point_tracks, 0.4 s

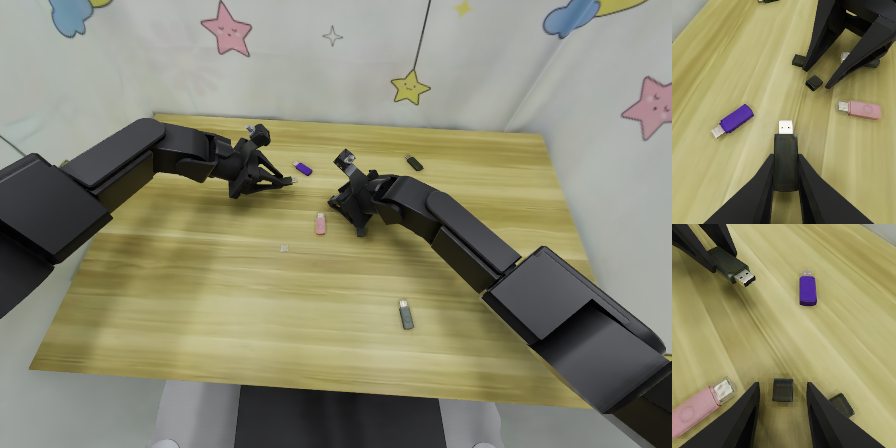R 4 -55 632, -63 -9 77, 59 -70 41, 35. L -120 -89 612, 74 18 65, 20 86 -47, 18. Base. Camera 547, 1 -48 -88
0: (380.3, 199.2, 0.539)
1: (330.0, 206.8, 0.620)
2: (345.3, 189.4, 0.643)
10: (219.4, 162.0, 0.534)
11: (278.4, 187.9, 0.603)
12: (276.4, 173.2, 0.621)
base: (0.000, 0.000, 0.000)

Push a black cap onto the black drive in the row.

0: (379.7, 201.8, 0.547)
1: (330.1, 209.0, 0.628)
2: (345.4, 191.5, 0.651)
10: (219.4, 162.0, 0.534)
11: (278.0, 184.3, 0.608)
12: (276.9, 176.6, 0.617)
